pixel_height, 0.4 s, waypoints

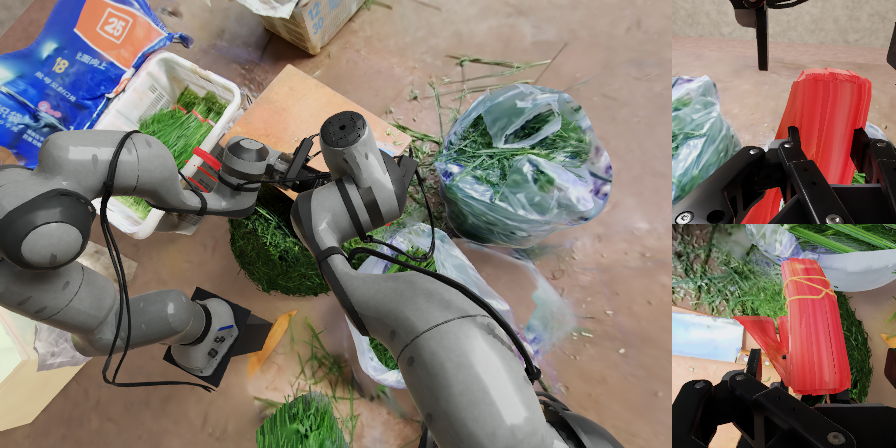R -66 789 268, 0 100 0, -41 0 -91, 88. L -90 830 284, 89 22 -41, -42 0 -91, 38. Camera 1444, -16 95 27, 99 17 0

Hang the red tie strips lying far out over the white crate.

R383209666500500500499 L334193628510502517462
